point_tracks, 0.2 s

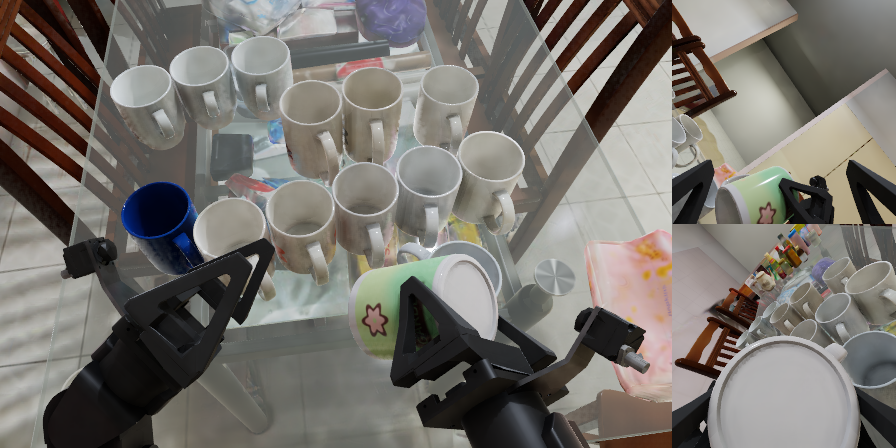R 90 65 397, -26 -70 67, 75 30 59, 81. L -68 29 380, 71 -70 -6, -2 7 -100, 100. Camera 578, -2 -52 -85
0: (522.2, 452.9, 0.316)
1: (405.5, 290.7, 0.367)
2: (482.2, 315.4, 0.427)
10: (143.0, 365.2, 0.387)
11: (230.5, 273.5, 0.320)
12: (262.1, 251.3, 0.440)

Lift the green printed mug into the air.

0: (520.9, 422.1, 0.326)
1: (419.9, 267.2, 0.365)
2: (454.0, 278.6, 0.411)
10: (142.9, 365.0, 0.388)
11: (230.3, 273.2, 0.320)
12: (262.0, 251.1, 0.440)
